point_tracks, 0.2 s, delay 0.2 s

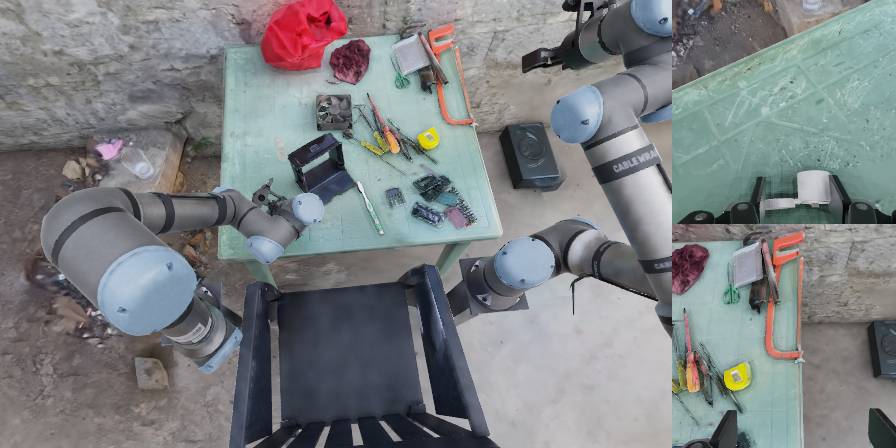R 459 -348 858, -6 -12 99, 100 -9 5, 88. L -217 -9 1169, -50 9 86, 44 -83 34, 46. Camera 1094, -2 -38 -92
0: (580.1, 49.4, 0.739)
1: (519.6, 68.6, 0.856)
2: (566.7, 65.3, 0.860)
10: (279.0, 216.9, 1.066)
11: (269.7, 212.0, 1.180)
12: (258.7, 230.1, 1.158)

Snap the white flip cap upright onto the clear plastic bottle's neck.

10: (265.7, 181.8, 1.033)
11: (267.0, 193.0, 1.151)
12: (263.1, 200.3, 1.143)
